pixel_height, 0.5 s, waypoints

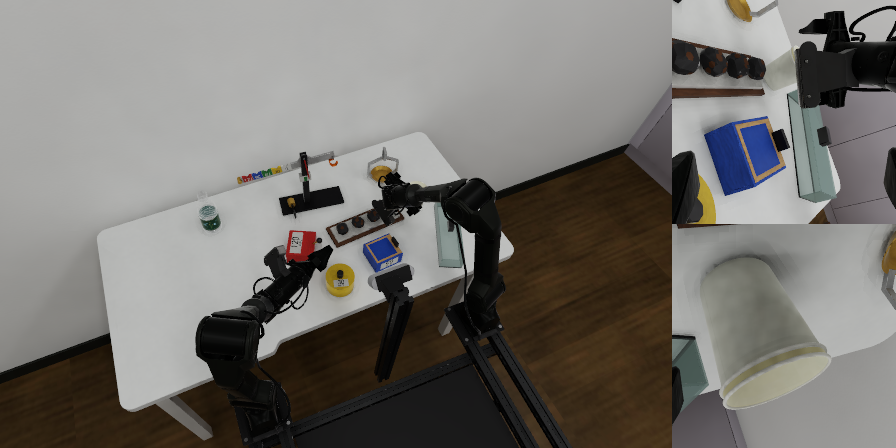R 222 1070 882, 32 69 65, -58 -40 71, 93. L -46 988 604, 56 25 79, 53 -84 -11, 81. Camera 1181, 0 81 58, 100 0 0

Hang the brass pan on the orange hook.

R399189114515539562501 L318255193500500500501
